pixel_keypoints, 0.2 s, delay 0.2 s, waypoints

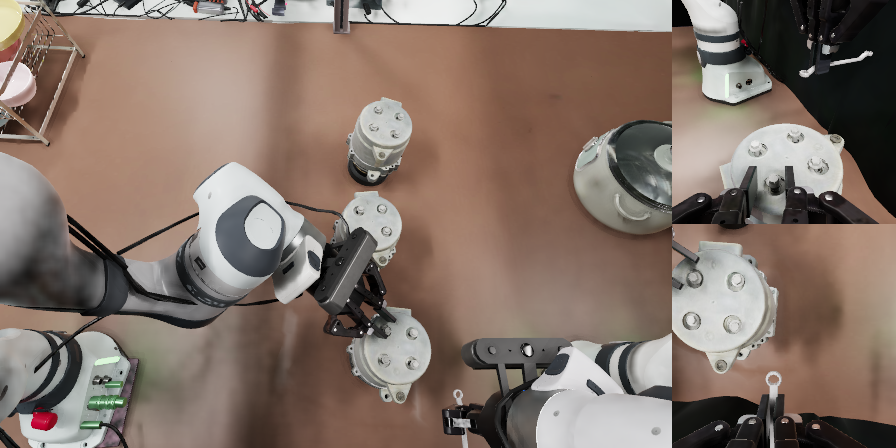R 182 270 528, -15 35 92, 99 5 14, 7. L 77 165 609, 69 65 33, -51 75 -43, 27. Camera 838, 2 -37 -93

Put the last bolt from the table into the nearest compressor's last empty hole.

R677800500621782501634782499 L493581483536668483551626487
